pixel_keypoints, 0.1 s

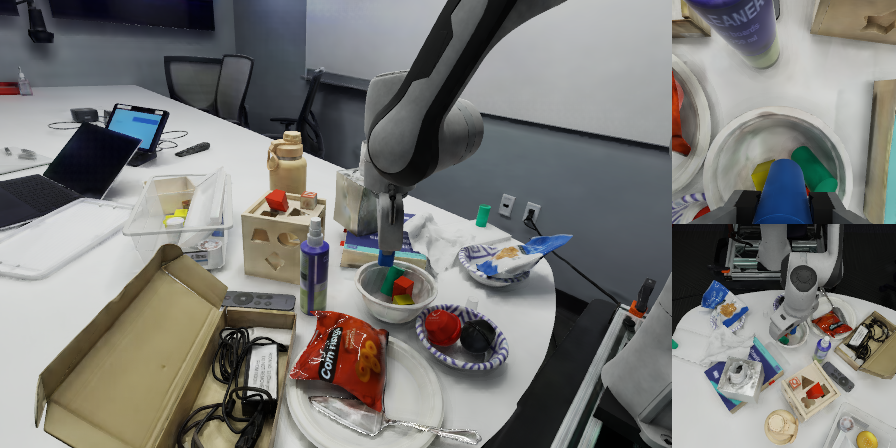R 92 34 670, 2 90 43, 8 -43 90, 26. Camera 459, 6 -89 -44

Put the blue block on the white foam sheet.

R568419533564519533563505523
